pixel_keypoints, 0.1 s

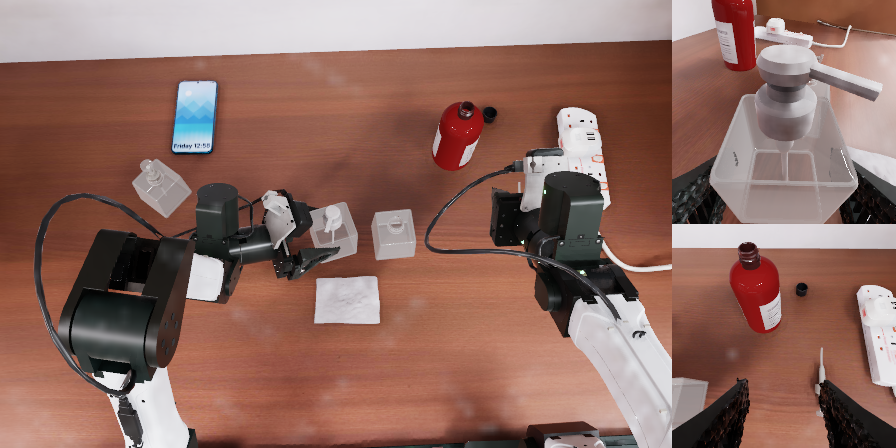R 258 -42 819, -4 -48 88, 100 -5 2, 46. L -18 14 902, 92 -15 36, 30 85 -43, 62. Camera 899, -1 -39 -92

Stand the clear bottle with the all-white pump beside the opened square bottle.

R684496475634447486683449485 L426524523503548516496488509
